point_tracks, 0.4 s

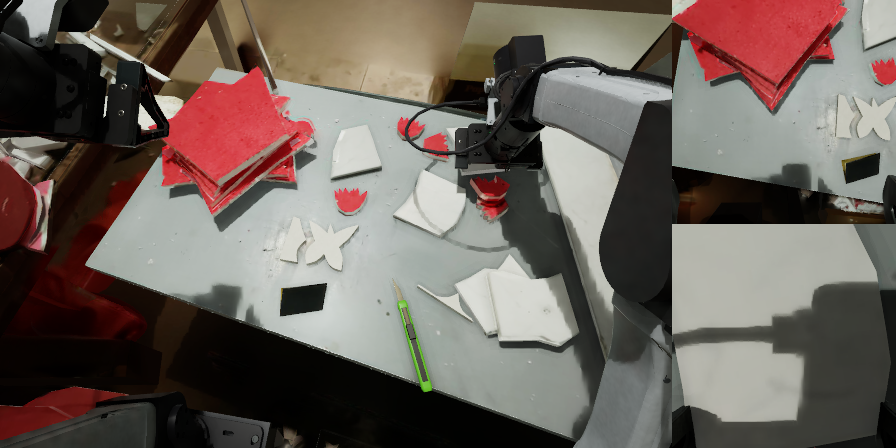R 270 -111 660, 12 17 98, 99 4 -13, 86. L -219 -98 357, 13 3 99, 99 9 -13, 98. Camera 566, -7 -48 -87
0: (509.7, 134.5, 0.543)
1: (456.3, 161.5, 0.667)
2: (518.2, 162.6, 0.653)
10: (-27.1, 66.5, 0.238)
11: (166.4, 125.7, 0.349)
12: (55.6, 119.5, 0.365)

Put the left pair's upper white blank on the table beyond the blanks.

0: (509.7, 135.7, 0.548)
1: (456.4, 160.2, 0.672)
2: (515.0, 161.2, 0.661)
10: (-27.3, 66.5, 0.238)
11: (166.4, 125.7, 0.349)
12: (55.6, 119.4, 0.364)
